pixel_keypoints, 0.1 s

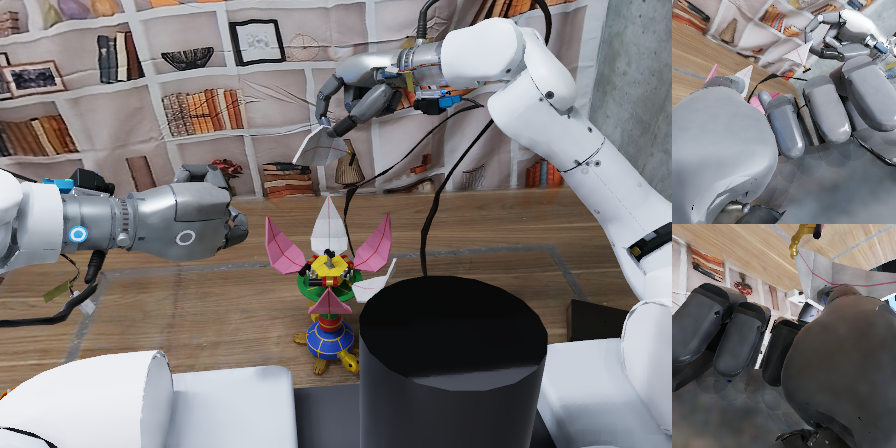R -17 -136 816, -50 77 39, 34 59 -73, 2, tips -26 -166 220, -24 -173 221, -7 -148 128, 12 -151 122, 32 -151 116. L -155 -17 707, 4 -38 92, 100 4 -3, 21, tips -39 153 229, -39 181 229, -12 147 136, 10 150 133, 29 151 125. Camera 813, 0 -81 -59

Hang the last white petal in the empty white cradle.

R507257495468366488472373492t500501501i500500500 L354539501399481501363479501t500500500i500500500r500500500
